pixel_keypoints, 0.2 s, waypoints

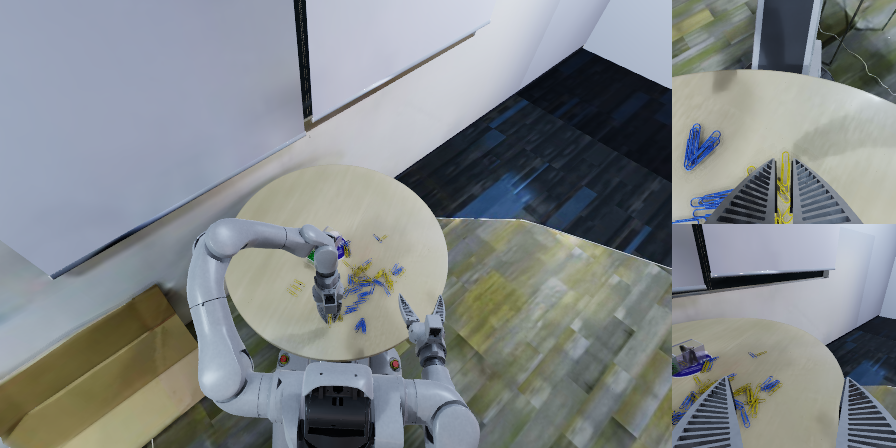R 273 239 1231, 3 -59 81, 100 4 -1, 119. L -20 331 1321, 3 77 64, -99 10 -7, 15. Camera 1317, 0 -56 -83

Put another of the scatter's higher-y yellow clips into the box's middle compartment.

L493609504487643503500641504
